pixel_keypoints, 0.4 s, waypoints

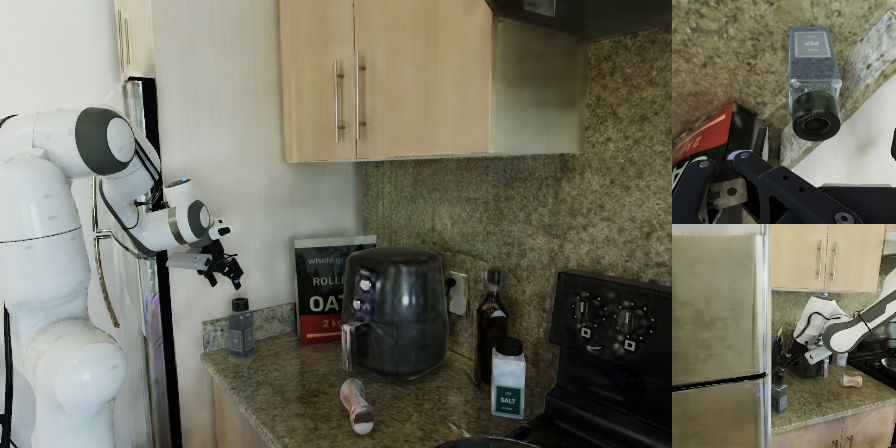R -320 185 1244, 24 84 49, -88 -3 47, 89. Camera 568, -2 -99 -13

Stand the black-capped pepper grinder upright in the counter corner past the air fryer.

R375545495405598495376592494
